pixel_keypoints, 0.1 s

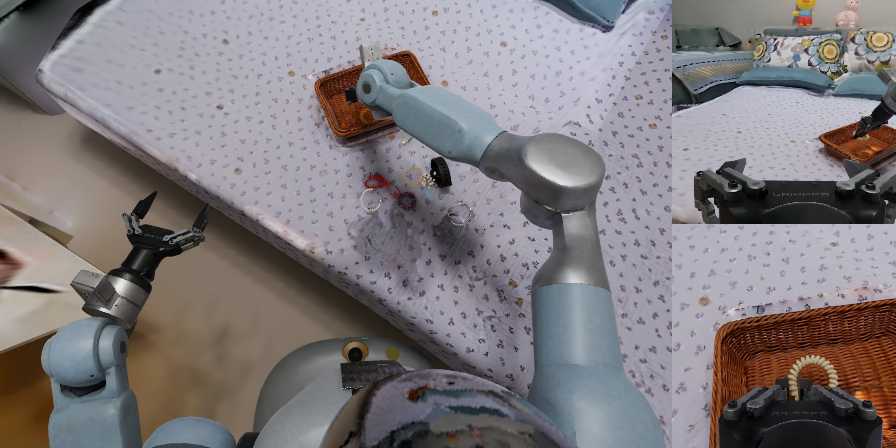R 55 -339 1017, -12 -25 96, 98 -20 7, 11. L -286 -51 718, 25 -80 55, 97 23 -11, 104. Camera 926, 0 -33 -94

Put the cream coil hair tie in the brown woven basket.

R531304524518310521525308520
